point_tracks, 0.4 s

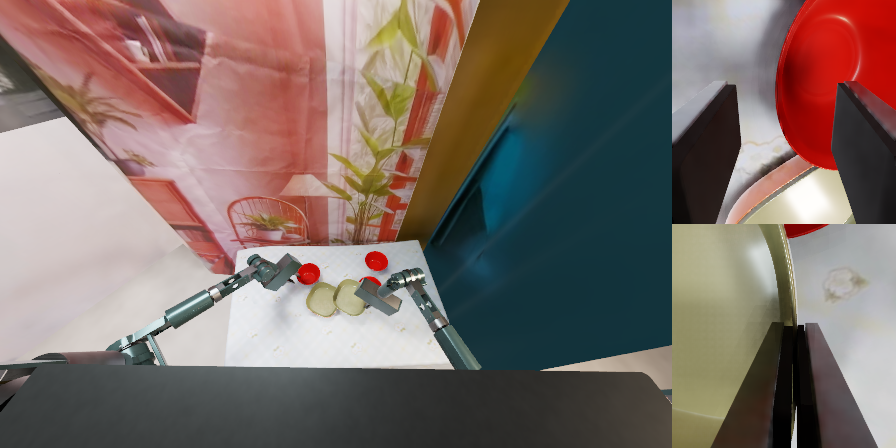R 127 328 848, -19 56 80, 86 50 -14, 1. L -184 243 937, 31 43 85, 71 -70 9, 31. Base. Camera 949, 0 -66 -75
0: (377.9, 296.4, 0.751)
1: (365.1, 303.4, 0.849)
2: (369.6, 306.3, 0.846)
10: (280.6, 272.1, 0.835)
11: (299.1, 274.2, 0.940)
12: (290.8, 282.4, 0.935)
base: (0.000, 0.000, 0.000)

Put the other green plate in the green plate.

0: (349.6, 292.0, 0.768)
1: (340.1, 299.4, 0.866)
2: (344.3, 302.1, 0.863)
10: (280.7, 272.1, 0.835)
11: (299.0, 274.3, 0.940)
12: (290.9, 282.3, 0.935)
